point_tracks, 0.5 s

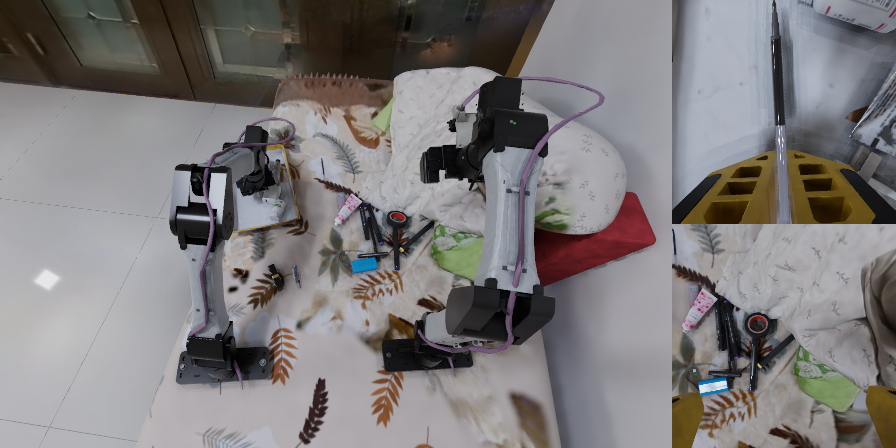R 239 -104 721, -3 7 100, 100 -3 3, 94. L -238 -107 1063, -17 20 97, 92 -31 22, 5. Camera 868, 0 -54 -84
0: (479.6, 157.0, 0.602)
1: (426.2, 173.3, 0.720)
2: (482.3, 171.6, 0.723)
10: (253.7, 174.5, 0.947)
11: (260.0, 186.7, 1.066)
12: (251.8, 189.1, 1.060)

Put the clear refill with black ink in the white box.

0: (479.7, 157.0, 0.602)
1: (426.2, 173.4, 0.720)
2: (482.3, 171.7, 0.723)
10: (252.0, 172.6, 0.961)
11: (255.3, 181.3, 1.080)
12: (248.9, 183.6, 1.075)
